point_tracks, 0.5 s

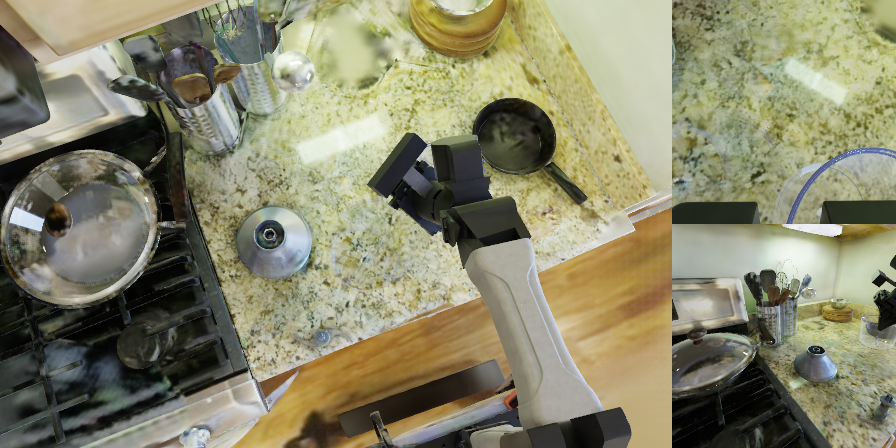R 139 -28 809, -33 -21 92, 61 -79 4, 5. Camera 903, 0 -23 -97
0: (461.9, 221.9, 0.699)
1: (416.0, 212.9, 0.809)
2: (425.2, 200.7, 0.810)

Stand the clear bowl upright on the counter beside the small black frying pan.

0: (465.6, 211.3, 0.716)
1: (418.9, 200.7, 0.824)
2: (425.7, 190.8, 0.824)
